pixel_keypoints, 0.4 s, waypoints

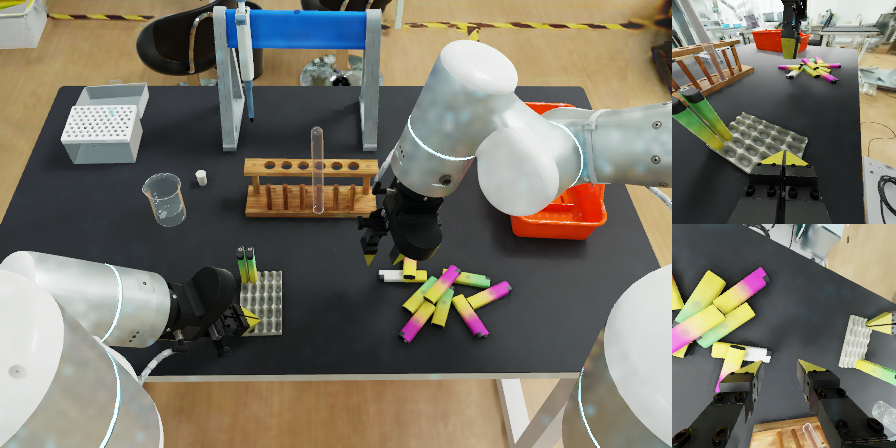R 74 53 982, -25 63 73, -94 0 -33, 42. L -135 156 953, 62 20 76, 44 70 -55, 0. Camera 859, 1 -63 -78

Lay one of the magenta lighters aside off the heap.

R592477501599558490558544518 L354637500418654500413639500
